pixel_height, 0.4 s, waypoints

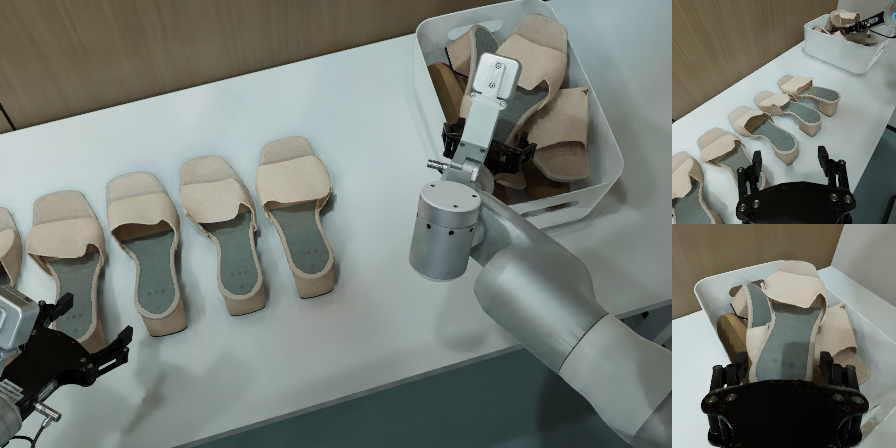R 187 904 571, 33 54 78, 94 -9 -33, 70. L -256 869 318, 42 46 78, 88 0 -48, 70. Camera 1055, 0 89 45, 100 0 0

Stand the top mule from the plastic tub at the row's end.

R491134147500500500501 L092323185500500499501
